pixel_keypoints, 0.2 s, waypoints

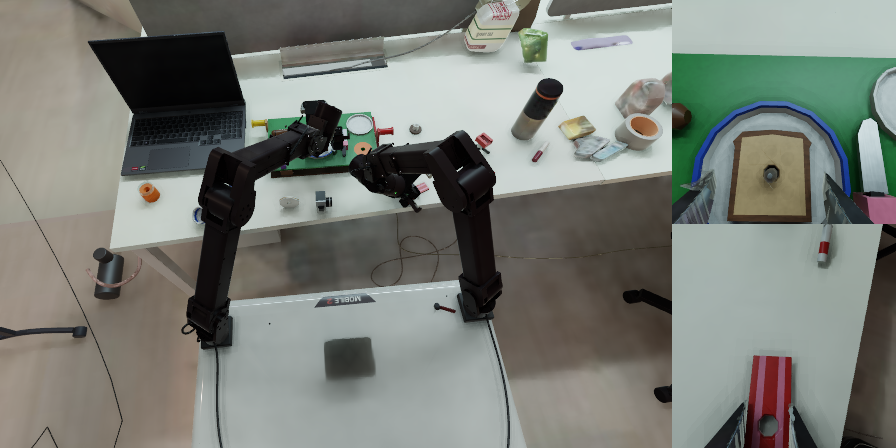R 219 -94 1031, 66 3 75, 45 78 -43, 26. L -54 -243 1050, -5 -27 96, 100 -8 2, 68. Camera 886, -2 -46 -89

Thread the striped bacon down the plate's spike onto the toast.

R553443501574447496578455507 L479374474497367476462371476
